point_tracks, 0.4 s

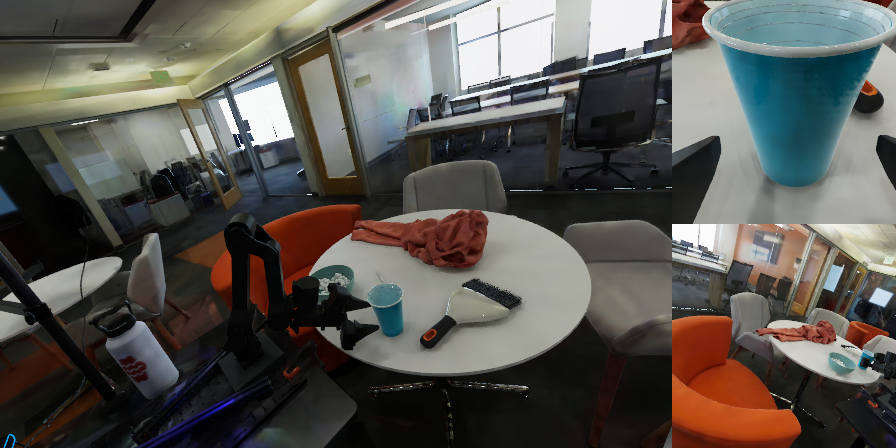R 93 247 745, 99 4 13, 11 36 -93, 86. Camera 589, -25 -89 -38
0: (326.4, 315.7, 0.729)
1: (366.7, 303.4, 0.794)
2: (375.5, 329.9, 0.696)

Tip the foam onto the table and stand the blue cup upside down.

0: (333.5, 319.1, 0.736)
1: (373.0, 307.3, 0.800)
2: (382.3, 334.2, 0.703)
